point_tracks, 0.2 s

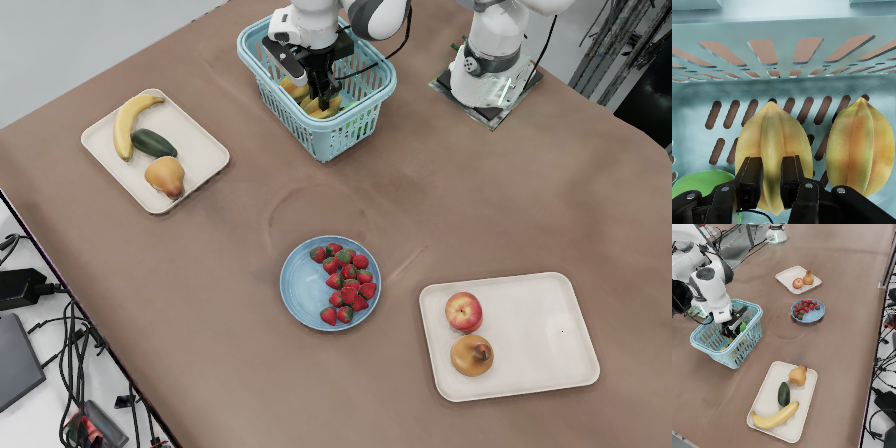R -38 -283 1148, 0 45 89, -61 -71 36, 14. Camera 966, 0 -45 -89
0: (317.6, 59.0, 1.041)
1: (323.9, 103.3, 1.142)
2: (314.8, 93.9, 1.155)

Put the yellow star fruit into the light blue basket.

0: (316.6, 58.6, 1.041)
1: (321.2, 101.0, 1.144)
2: (315.8, 95.4, 1.151)
